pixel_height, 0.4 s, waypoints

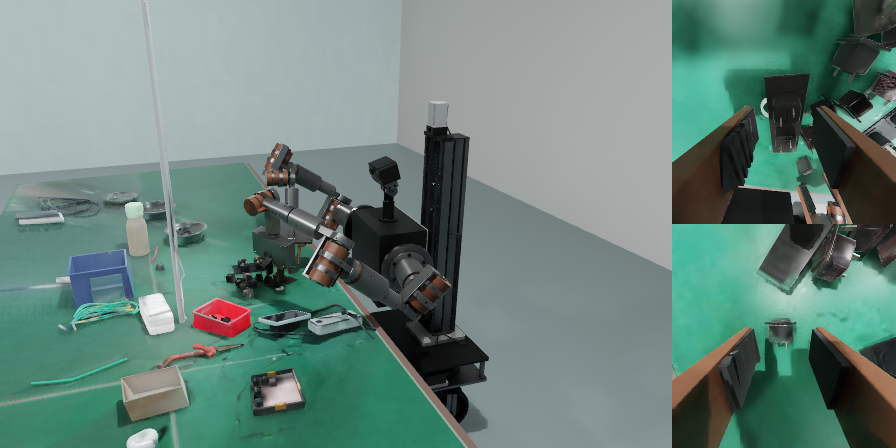R -154 821 1884, 0 93 -36, -100 1 3, 38. L -197 808 1742, -1 98 19, -78 -13 61, 40. Base. Camera 864, 0 34 94, 100 0 0

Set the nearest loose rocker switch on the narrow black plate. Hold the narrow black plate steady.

R292262037499500501499 L275275050500500500501 B500500500
